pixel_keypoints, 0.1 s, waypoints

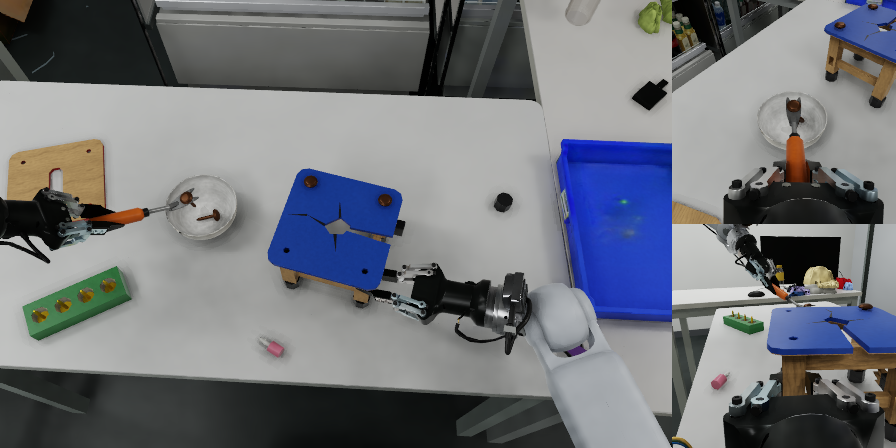R 45 91 862, -93 -13 34, 28 -86 44, 24. L -349 -6 868, 60 1 80, 49 78 -38, 21. Camera 896, 0 -45 -89

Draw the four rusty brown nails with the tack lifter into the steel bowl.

R603608500526597506529581494 L205489499285499503280486494
